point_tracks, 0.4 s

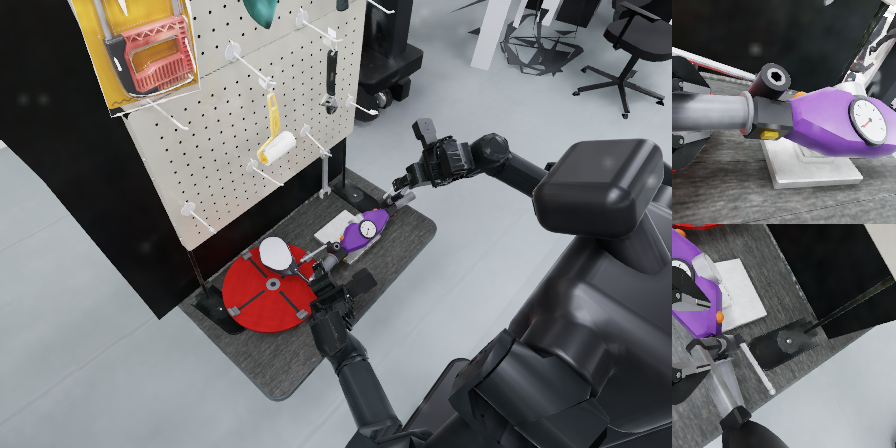R 192 -109 1142, -39 23 89, 89 -17 43, 43. L -39 129 1135, -16 -44 88, 49 74 46, 29. Camera 1069, 0 -62 -79
0: (429.2, 170.7, 1.035)
1: (394.7, 186.7, 1.129)
2: (413.1, 183.9, 1.156)
10: (328.3, 295.1, 1.029)
11: (326.5, 275.7, 1.147)
12: (317.6, 263.7, 1.124)

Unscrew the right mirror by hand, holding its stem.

0: (433.5, 170.1, 1.043)
1: (399.9, 179.7, 1.145)
2: (417.4, 192.8, 1.156)
10: (328.3, 295.1, 1.029)
11: (323.9, 272.2, 1.140)
12: (320.3, 267.3, 1.131)
